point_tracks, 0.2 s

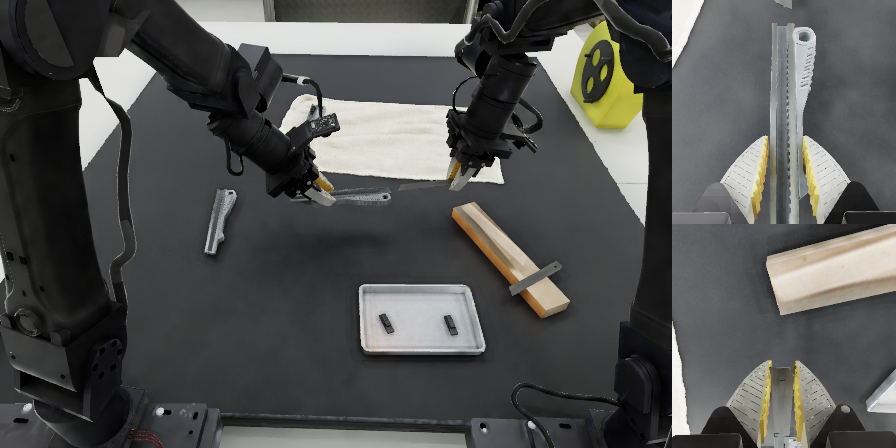R 184 -68 702, -25 74 63, 15 67 -73, 12. L -15 -48 681, 66 49 57, 13 67 -73, 22. Camera 509, 0 -73 -69
0: (490.9, 110.8, 0.626)
1: (451.4, 173.9, 0.713)
2: (458.6, 186.5, 0.690)
10: (266.8, 144.7, 0.613)
11: (328.0, 200.7, 0.666)
12: (324.7, 183.5, 0.696)

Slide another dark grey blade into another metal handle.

0: (488.6, 111.3, 0.628)
1: (450.2, 175.4, 0.713)
2: (456.0, 185.5, 0.694)
10: (266.2, 144.8, 0.611)
11: (326.6, 196.1, 0.673)
12: (325.0, 187.8, 0.687)
